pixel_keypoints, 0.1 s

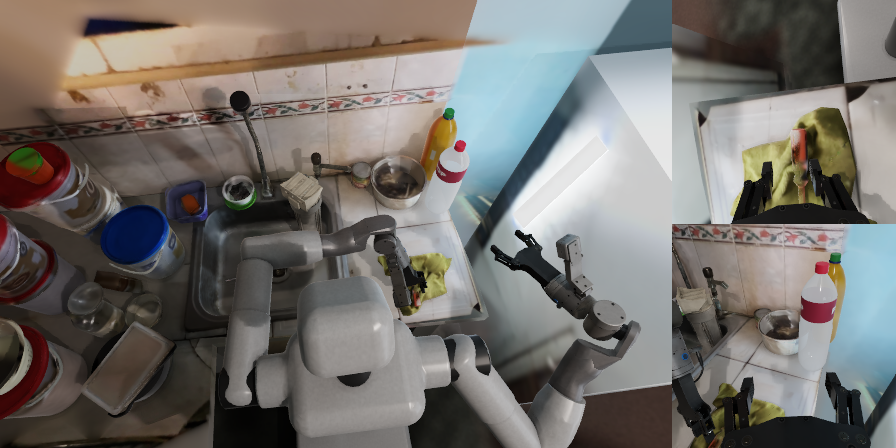R 426 44 931, -48 -61 63, 86 -45 22, 72. L 240 202 1135, 44 67 60, -90 26 36, 38. Camera 1325, -2 -48 -88

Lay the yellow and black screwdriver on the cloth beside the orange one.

L564561500567600501588593499
